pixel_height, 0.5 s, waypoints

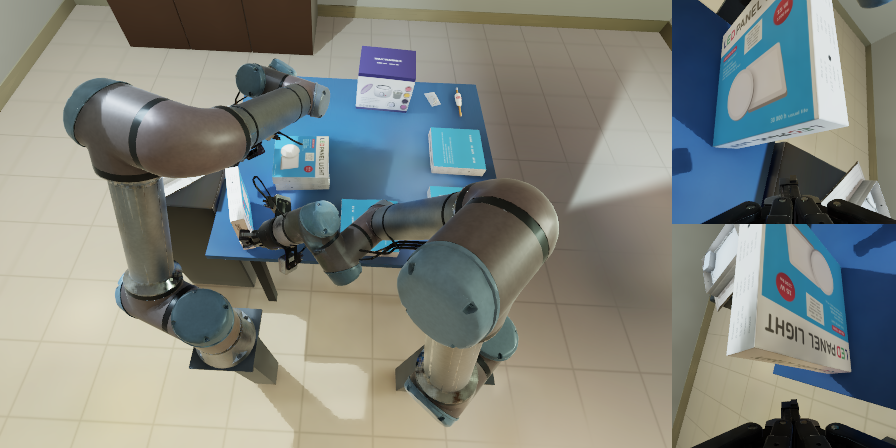R -216 854 420, -67 73 16, 74 65 17, 0. L -288 853 689, -53 73 -43, -75 -64 -17, 0. Camera 986, 2 87 49, 100 -2 0

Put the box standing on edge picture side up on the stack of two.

R246244129500500500501 L235164129501500499499
